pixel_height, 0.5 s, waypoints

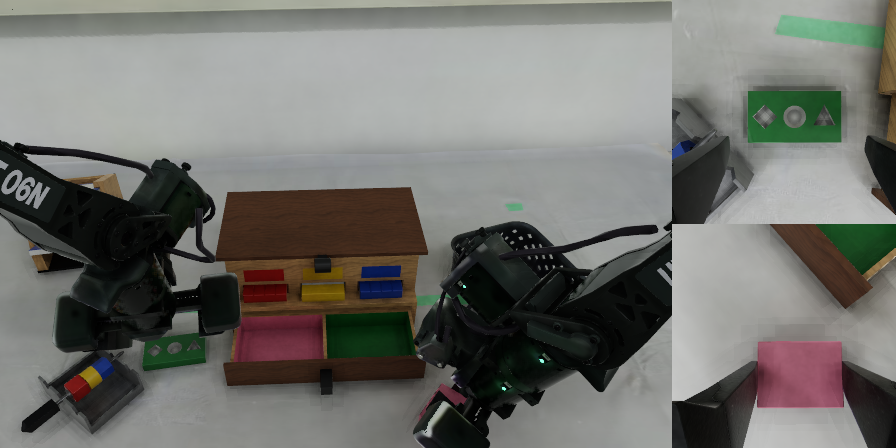R 123 521 336, -34 91 26, 60 -1 80, 52. L -201 501 417, -6 93 35, 99 0 17, 81. Camera 561, 0 62 78, 100 0 0

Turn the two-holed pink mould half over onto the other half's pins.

R448411030500500500489 L165336060500500500501
